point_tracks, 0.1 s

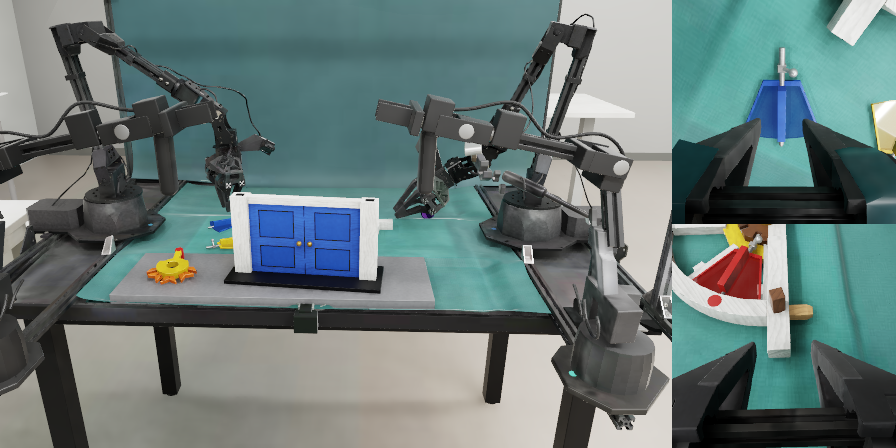R 146 -29 1277, -82 52 23, 3 -36 93, 37. L -254 -45 1288, 2 93 36, 48 31 -82, 29. Camera 477, 0 -93 -36
0: (444.8, 183.5, 1.249)
1: (400.5, 215.7, 1.250)
2: (398.6, 207.2, 1.304)
10: (221.7, 154.3, 1.244)
11: (230.0, 207.7, 1.268)
12: (223.2, 201.9, 1.307)

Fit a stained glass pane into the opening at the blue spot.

0: (440.5, 188.2, 1.251)
1: (396.3, 220.3, 1.251)
2: (394.3, 211.4, 1.305)
10: (220.0, 162.9, 1.250)
11: (227.2, 216.1, 1.273)
12: (221.0, 210.1, 1.313)
